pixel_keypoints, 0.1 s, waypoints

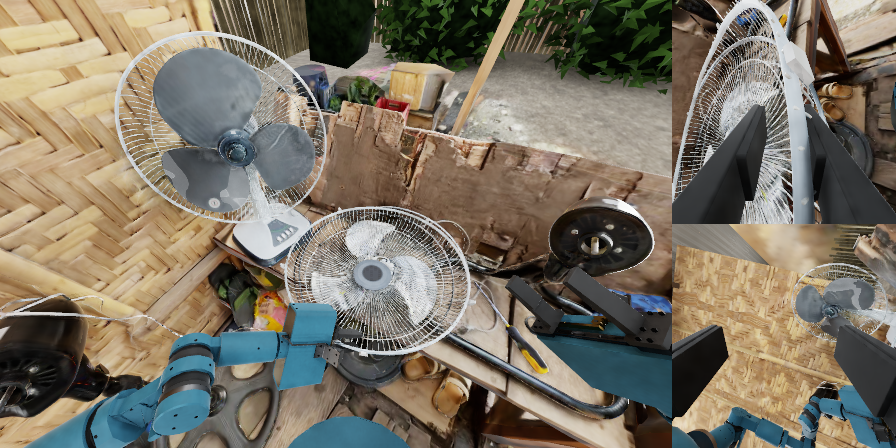R 254 75 278, -70 -69 18, -7 32 94, 71. L 37 248 488, 85 20 49, -23 97 1, 21. Camera 727, -7 -65 -76

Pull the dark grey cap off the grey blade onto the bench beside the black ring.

R800712500752589491676596507 L455669423507689435514639435
